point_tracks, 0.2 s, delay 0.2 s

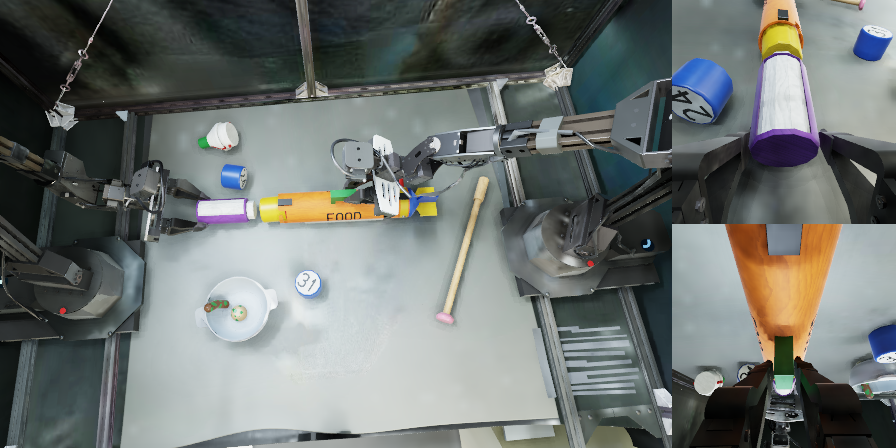R 24 -58 806, -67 27 69, 5 95 -32, 16. L -278 -25 860, 91 15 38, 2 91 -41, 52. Camera 835, -1 -32 -95
0: (394.8, 173.2, 0.723)
1: (347.7, 186.4, 0.812)
2: (348.8, 203.1, 0.800)
10: (143.4, 202.4, 0.815)
11: (203.1, 227.7, 0.845)
12: (207.0, 197.2, 0.875)

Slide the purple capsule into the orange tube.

0: (394.6, 173.2, 0.723)
1: (347.8, 190.3, 0.809)
2: (348.4, 199.6, 0.802)
10: (147.6, 201.7, 0.813)
11: (207.7, 223.6, 0.848)
12: (210.5, 200.1, 0.871)
